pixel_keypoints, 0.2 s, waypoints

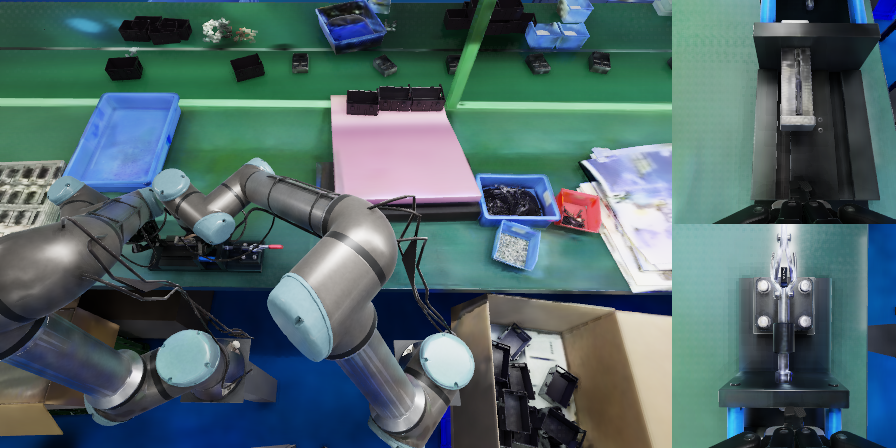R -361 62 1043, -1 49 87, -1 87 -49, 0. L -536 60 1093, 35 46 81, -1 87 -49, 0. Camera 1039, 0 -49 -87

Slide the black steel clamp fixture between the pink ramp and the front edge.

R363503500377528500376537500 L294503500325536499328523503
